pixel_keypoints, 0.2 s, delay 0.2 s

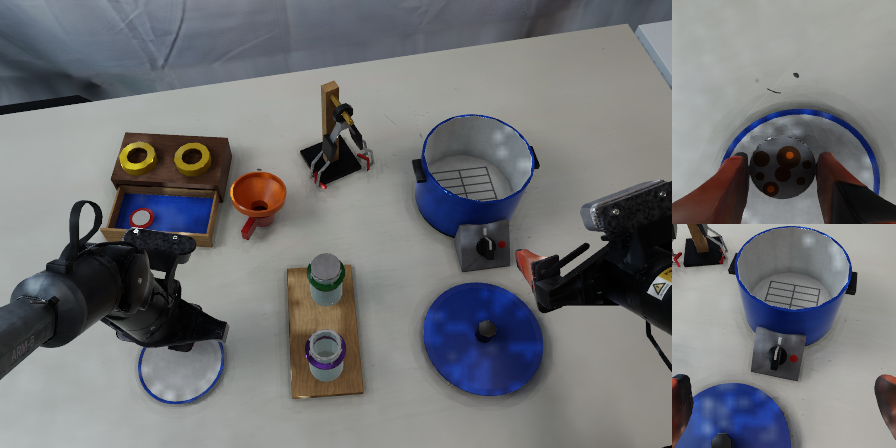R 246 21 626, -27 -28 92, 94 -29 18, 99. L -201 133 738, 2 39 92, 98 17 -9, 35. Camera 743, 0 -52 -86

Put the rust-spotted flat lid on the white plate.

R823595500683557499785504501 L309662494358696497325686496
